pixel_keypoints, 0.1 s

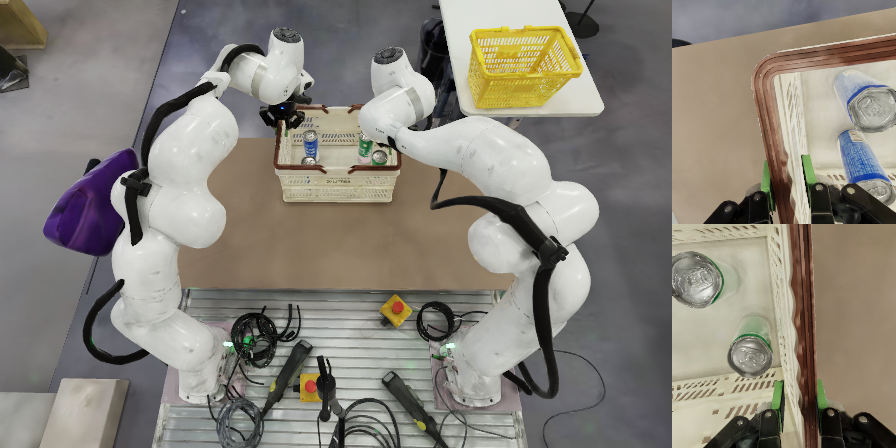R 185 -230 1108, 20 44 87, 98 -7 -19, 30. L -175 -297 1149, -17 43 88, 99 9 14, 29. Camera 1088, -2 -45 -90

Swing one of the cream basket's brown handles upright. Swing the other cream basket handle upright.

R555349500550390499563388501 L450321500457365501439361500
